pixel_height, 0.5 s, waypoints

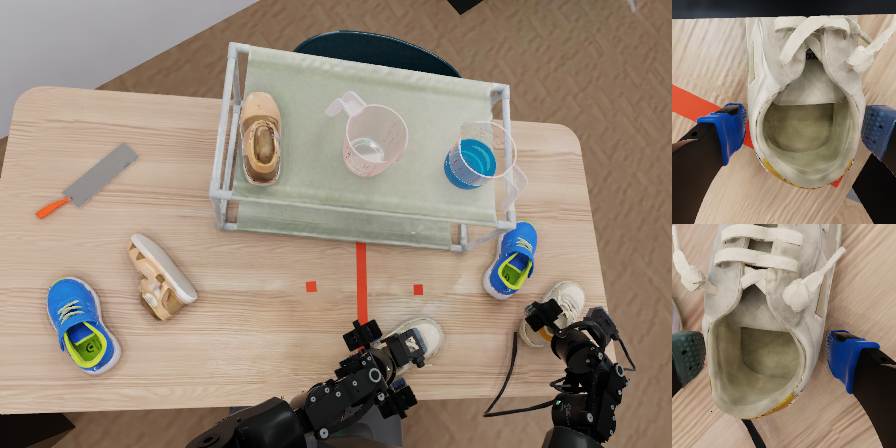R 541 831 51, 14 92 38, 66 20 -72, 81. L 228 829 -9, 41 90 16, 45 -5 -89, 77. Camera 864, 16 95 27, 99 -17 0

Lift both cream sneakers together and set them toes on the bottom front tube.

R546325037501499499442 L388359038501499498445
